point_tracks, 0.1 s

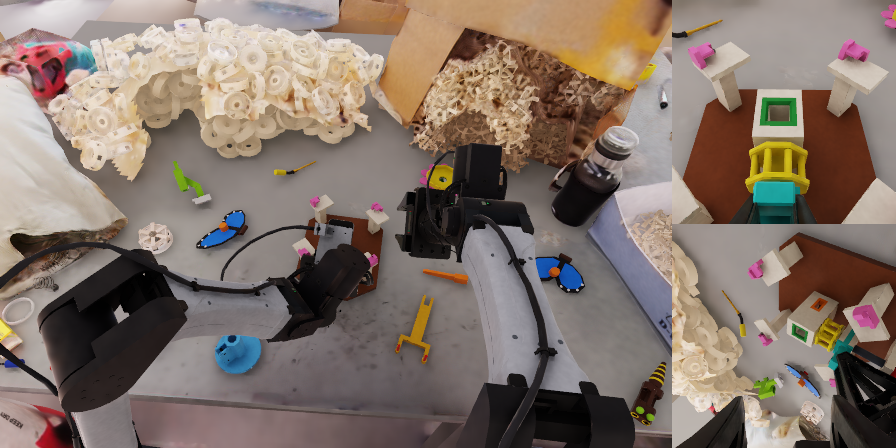R 113 -2 698, -36 -3 93, -9 100 -1, 43. L 1 58 800, 15 -38 91, 99 13 -10, 17. Camera 761, 0 -61 -80
0: (448.1, 224.4, 0.586)
1: (405.7, 203.6, 0.698)
2: (402.3, 241.6, 0.698)
10: (325.7, 286.9, 0.690)
11: (346.0, 255.6, 0.798)
12: (326.8, 252.9, 0.802)

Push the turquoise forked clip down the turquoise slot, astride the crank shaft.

0: (448.2, 224.3, 0.586)
1: (405.5, 205.3, 0.698)
2: (402.5, 239.9, 0.698)
10: (325.5, 287.0, 0.691)
11: (352.2, 257.4, 0.798)
12: (320.0, 252.7, 0.804)
